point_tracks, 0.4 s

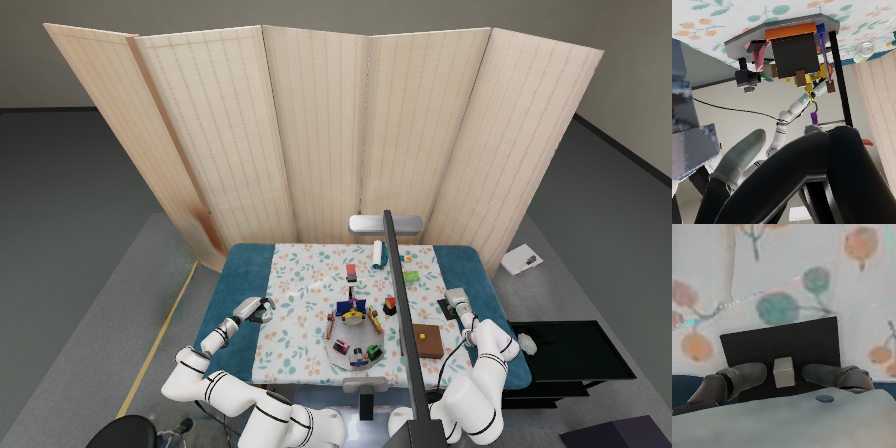R 537 390 1280, 2 70 72, -4 -72 70, 31, tips 1 94 117, -11 124 144, -15 84 77, -31 79 71, -50 84 67. L -257 360 1093, 95 26 16, 14 -84 53, 32, tips 26 95 122, 49 121 140, 39 79 81, 55 75 68, 71 79 61. Camera 1216, -1 -70 -72
0: (458.1, 293.9, 1.194)
1: (452.2, 312.1, 1.262)
2: (448.5, 302.0, 1.298)
3: (0.001, 0.094, 0.117)
4: (-0.011, 0.124, 0.144)
5: (-0.015, 0.084, 0.077)
6: (-0.031, 0.079, 0.071)
7: (-0.050, 0.084, 0.067)
10: (241.9, 307.4, 1.075)
11: (273.7, 307.3, 1.107)
12: (270.3, 320.2, 1.080)
13: (0.026, 0.095, 0.122)
14: (0.049, 0.121, 0.140)
15: (0.039, 0.079, 0.081)
16: (0.055, 0.075, 0.068)
17: (0.071, 0.079, 0.061)

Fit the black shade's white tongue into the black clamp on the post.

0: (458.1, 294.1, 1.195)
1: (452.1, 312.4, 1.263)
2: (448.4, 302.2, 1.299)
10: (241.8, 307.4, 1.075)
11: (273.9, 306.4, 1.109)
12: (270.0, 321.1, 1.078)
13: (0.025, 0.095, 0.122)
